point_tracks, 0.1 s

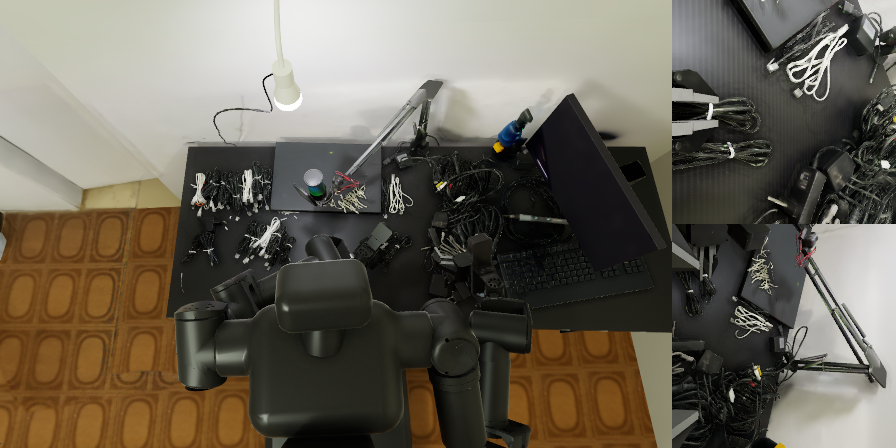R 307 45 1166, -23 -57 79, 95 -29 6, 107. L 143 66 1402, 45 -22 87, 73 65 -21, 16. Camera 1389, -1 -29 -96
0: (475.1, 270.9, 1.071)
1: (430.7, 248.2, 1.163)
2: (476.1, 233.9, 1.170)
10: (366.5, 255.6, 1.298)
11: (385.7, 248.6, 1.398)
12: (377.1, 241.1, 1.406)

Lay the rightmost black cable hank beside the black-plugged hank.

10: (366.5, 255.7, 1.300)
11: (387.6, 250.6, 1.398)
12: (375.5, 239.7, 1.409)
